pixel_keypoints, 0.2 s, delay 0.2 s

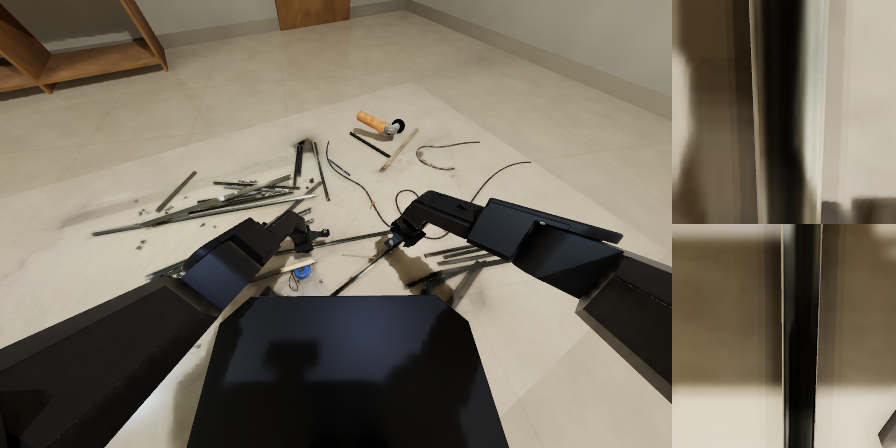R 244 61 709, 0 50 87, -60 -69 40, 44. L -126 95 793, 3 48 87, 20 85 -48, 45. Base. Camera 751, 1 -50 -87

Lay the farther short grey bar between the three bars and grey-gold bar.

R575500499571534496557513503 L465515501470537514469531487
